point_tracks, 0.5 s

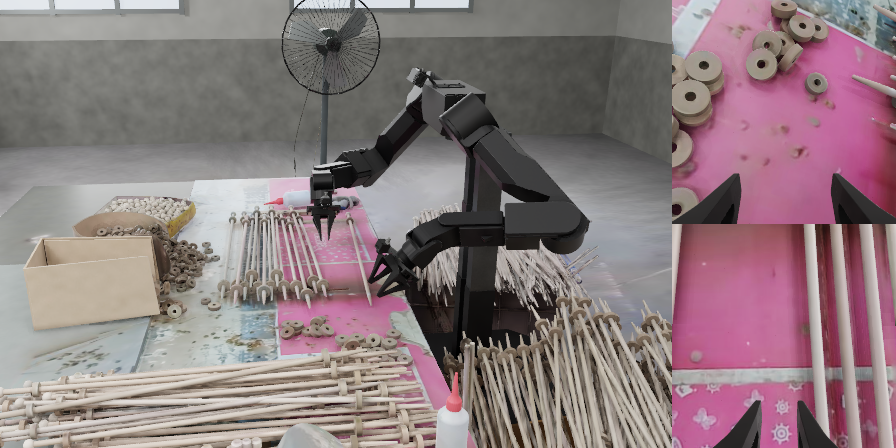R -34 38 2024, 5 98 -19, -100 3 -9, 19. L 100 153 1634, -71 68 18, -37 -57 73, 49. Camera 811, 0 -94 -34
0: (322.9, 198.1, 2.047)
1: (331.2, 236.4, 2.026)
2: (318.2, 236.8, 2.023)
10: (412.7, 253.3, 1.612)
11: (371.3, 277.4, 1.659)
12: (382.9, 295.5, 1.608)

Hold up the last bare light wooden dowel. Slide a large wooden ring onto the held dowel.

0: (349.1, 195.4, 2.059)
1: (357.6, 233.6, 2.039)
2: (343.4, 233.9, 2.036)
10: (428.7, 262.2, 1.603)
11: (387.1, 290.5, 1.635)
12: (400.3, 305.0, 1.578)
